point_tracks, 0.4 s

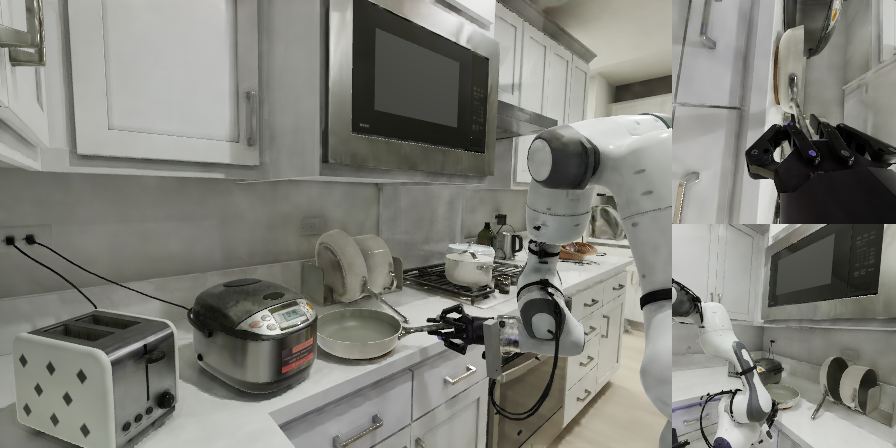R 272 291 927, -88 7 48, -11 -99 -6, 30. Camera 440, 1 -100 -9
0: (477.3, 330.0, 0.869)
1: (432.5, 334.9, 0.928)
2: (430.8, 317.9, 0.925)

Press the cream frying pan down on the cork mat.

0: (478.0, 332.2, 0.870)
1: (433.4, 338.7, 0.929)
2: (431.2, 319.5, 0.926)
